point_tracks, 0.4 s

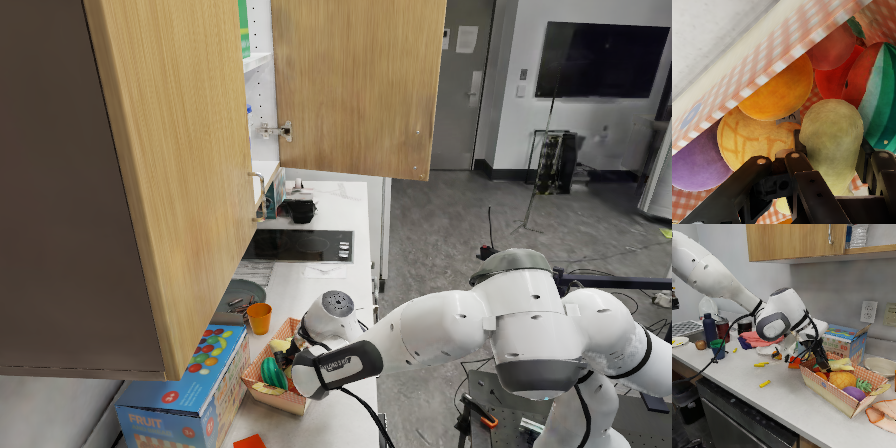R -117 369 1144, -35 60 72, -87 7 -49, 36. Camera 925, 0 -90 -43
0: (305.2, 346.2, 1.058)
1: (301.0, 362.1, 1.158)
2: (281.4, 366.9, 1.131)

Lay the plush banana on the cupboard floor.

0: (310.5, 325.7, 1.015)
1: (299.4, 346.0, 1.105)
2: (292.2, 347.6, 1.095)
